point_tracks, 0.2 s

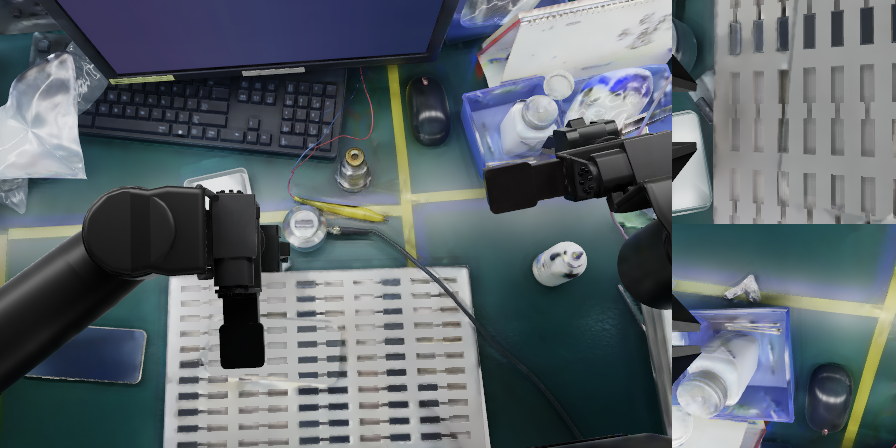R 274 -85 774, 0 -17 99, -22 -96 -16, 11. L -104 40 817, -1 10 99, -100 4 -1, 39. Camera 848, 0 -24 -97
0: (597.3, 161.9, 0.656)
1: (559.2, 167.4, 0.777)
2: (555.2, 143.2, 0.772)
10: (243.9, 249.4, 0.698)
11: (234.0, 255.8, 0.817)
12: (279.1, 253.9, 0.817)

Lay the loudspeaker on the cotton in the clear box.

0: (597.1, 161.7, 0.656)
1: (559.0, 167.0, 0.777)
2: (555.1, 143.3, 0.772)
10: (245.7, 252.6, 0.702)
11: (235.6, 258.7, 0.821)
12: (280.5, 257.0, 0.822)
